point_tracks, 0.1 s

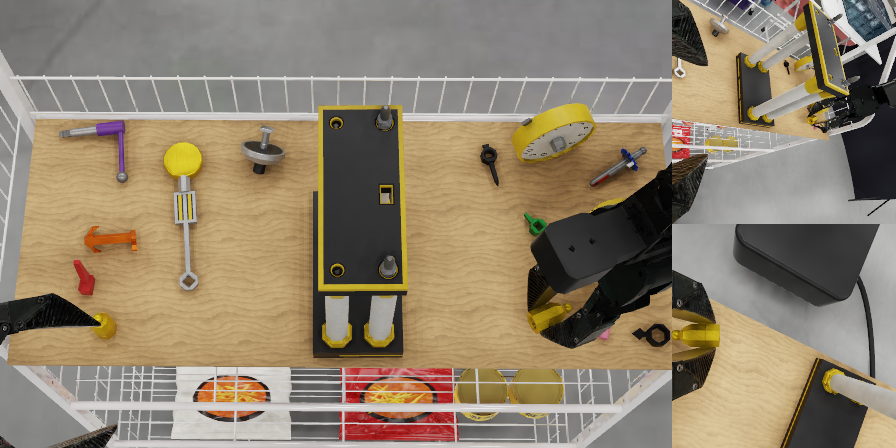R 197 87 1001, -35 47 81, -41 -85 32, 19. L -179 120 850, 78 -10 62, 17 98 -5, 78. Camera 1025, 0 -35 -94
0: (617.6, 259.7, 0.904)
1: (555.7, 335.3, 0.995)
2: (535.8, 298.4, 1.007)
10: (-38.7, 405.8, 0.775)
11: (120.8, 435.8, 0.847)
12: (101.4, 313.5, 0.852)

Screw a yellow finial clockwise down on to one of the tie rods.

0: (618.2, 258.8, 0.903)
1: (551.3, 325.6, 0.997)
2: (541.1, 306.9, 1.003)
10: (-38.5, 405.8, 0.775)
11: (121.0, 435.9, 0.847)
12: (101.6, 313.5, 0.852)
